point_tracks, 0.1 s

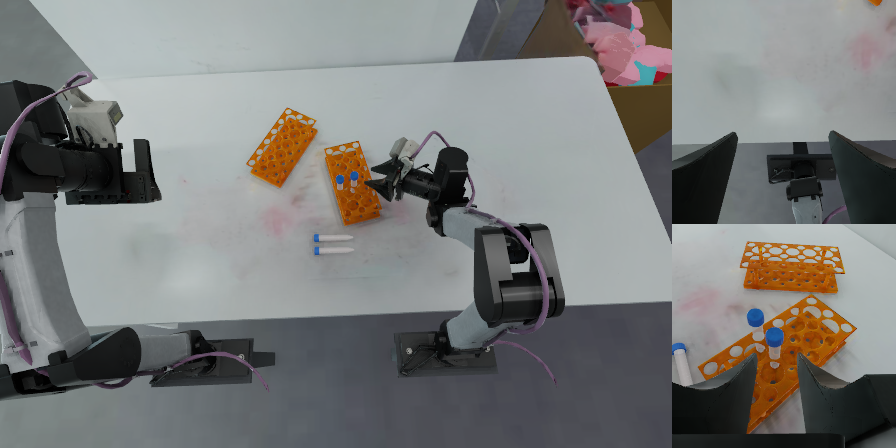R 87 -116 817, -88 -35 32, 44 -85 28, 37. L -366 -55 606, -1 -12 99, 100 -2 1, 87. Camera 852, -2 -36 -93
0: (419.7, 191.8, 0.779)
1: (367.1, 185.6, 0.809)
2: (376.9, 166.3, 0.825)
10: (82.1, 196.0, 0.487)
11: (161.4, 192.7, 0.606)
12: (101.4, 193.6, 0.605)

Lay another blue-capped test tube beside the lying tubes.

0: (414.0, 194.4, 0.806)
1: (363.1, 189.7, 0.838)
2: (372.5, 171.2, 0.857)
10: (82.0, 195.9, 0.487)
11: (161.4, 192.6, 0.606)
12: (101.3, 193.5, 0.605)
